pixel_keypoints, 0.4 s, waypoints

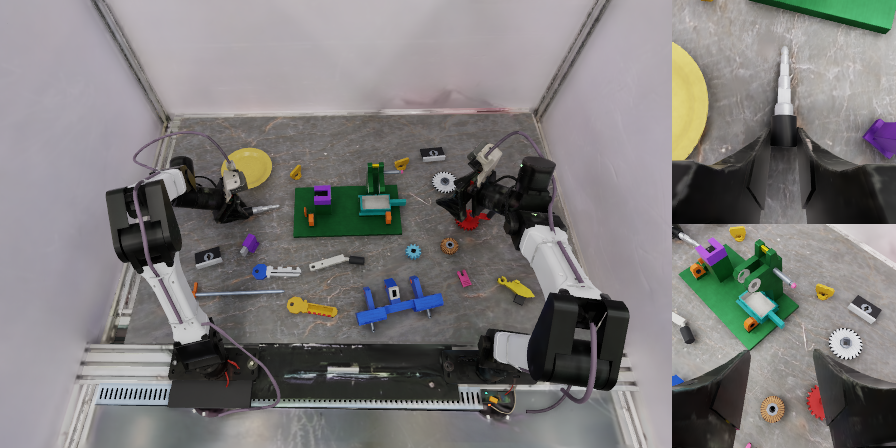R 257 -74 918, -69 -40 61, 68 -64 35, 64. L -246 -36 1099, 80 7 60, 28 84 -47, 24. Camera 962, -3 -48 -88

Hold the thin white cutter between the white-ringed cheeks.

R654460533597449549631421552 L357462440405467449403458439
